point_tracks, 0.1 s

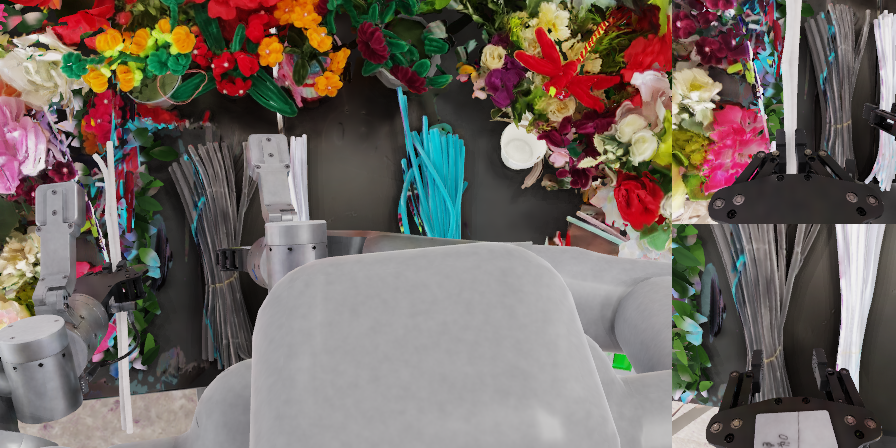R -100 36 1248, -25 -2 97, 97 -5 25, 43. L -241 52 1164, 5 -30 95, 99 -13 -9, 8. Camera 1329, 0 -20 -98
0: (270.7, 260.3, 1.132)
1: (224.1, 256.6, 1.240)
2: (276.9, 253.2, 1.256)
10: (84.7, 314.0, 1.049)
11: (127.3, 270.4, 1.162)
12: (102.9, 273.4, 1.165)

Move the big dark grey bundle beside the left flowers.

0: (271.4, 259.5, 1.132)
1: (224.8, 255.7, 1.240)
2: (276.9, 252.5, 1.256)
10: (84.5, 314.1, 1.050)
11: (123.9, 270.9, 1.163)
12: (106.1, 273.1, 1.165)
